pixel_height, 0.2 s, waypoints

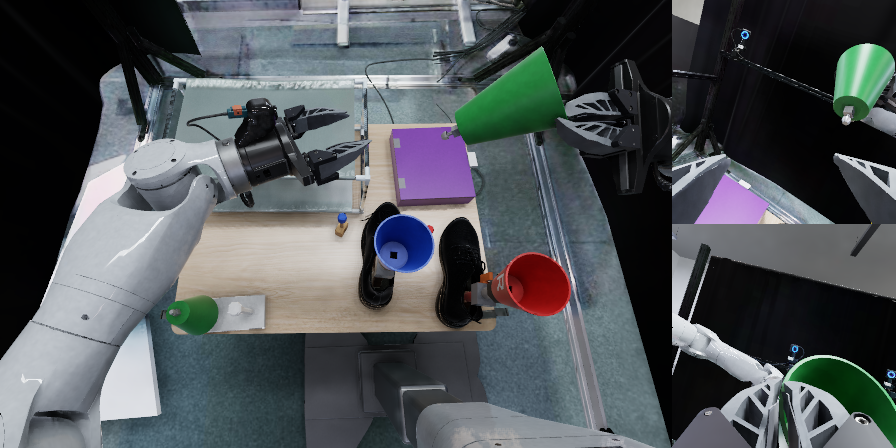R 241 276 209, -96 -27 -6, 0 -24 97, 5. L 21 383 275, 92 5 38, 37 -35 -86, 77. Camera 792, 0 95 32, 100 0 0

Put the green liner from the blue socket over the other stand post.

R559099496482510530495 L361110430483481476501
